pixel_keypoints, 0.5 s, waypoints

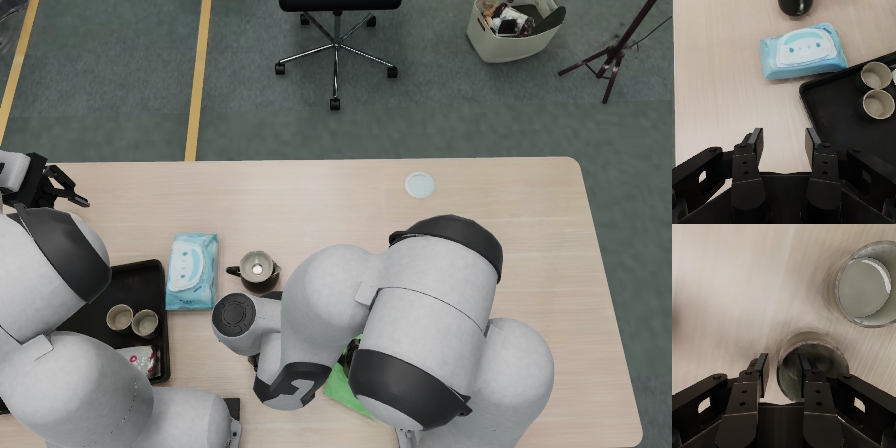R -168 256 1097, -3 35 93, 30 90 -33, 25. L -521 -22 1027, 46 37 81, -15 93 -34, 38. Camera 1151, 1 -39 -92

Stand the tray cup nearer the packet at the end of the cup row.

R411640455415643459420673458 L185446500237506499247462501
